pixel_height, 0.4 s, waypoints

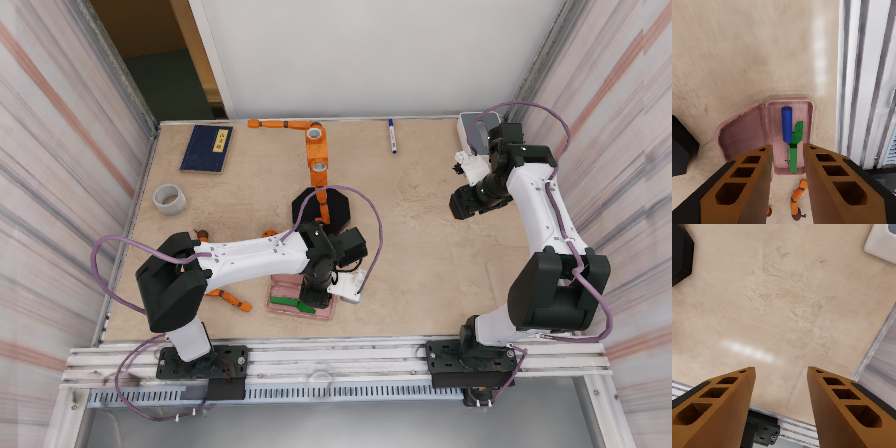R 306 758 478, -9 97 24, 93 0 36, 50. L -39 857 305, 1 100 0, -16 0 -99, 29. Camera 939, 0 87 50, 100 0 0

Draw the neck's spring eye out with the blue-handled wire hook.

R469207181500500500499 L323296054500499500499
